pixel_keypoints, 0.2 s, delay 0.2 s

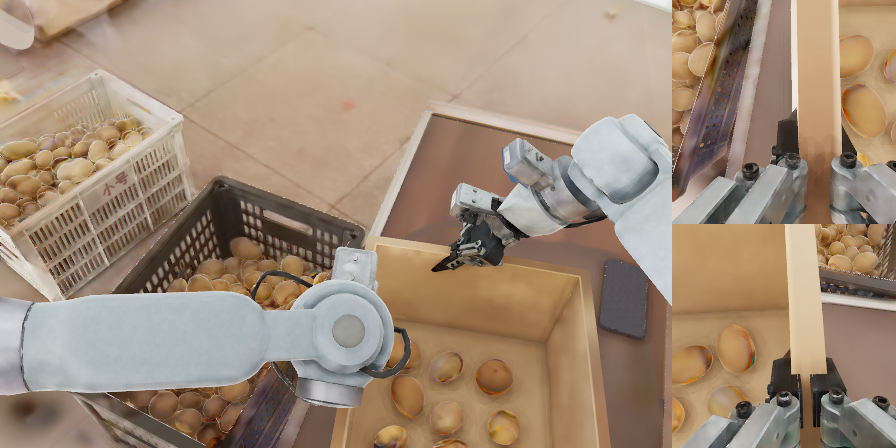R 147 61 901, -58 46 68, 17 -74 65, 5. L 24 168 824, 7 25 97, 99 13 -10, 5. Camera 926, 0 -66 -75

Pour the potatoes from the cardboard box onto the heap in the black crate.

R646480509585541512586525508 L493640516508654515493650514
